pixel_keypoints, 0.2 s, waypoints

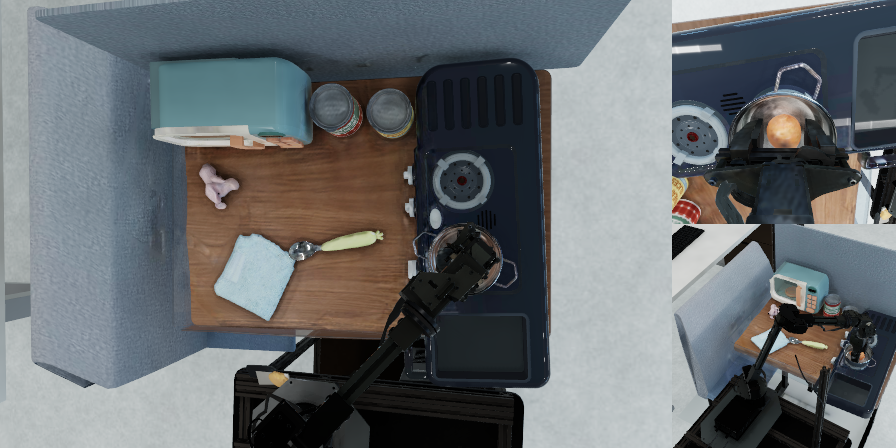R 182 50 800, 22 0 98, -11 99 3, 42. Camera 892, -22 2 -98

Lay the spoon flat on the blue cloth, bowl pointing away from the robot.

R631565481633518484628591484
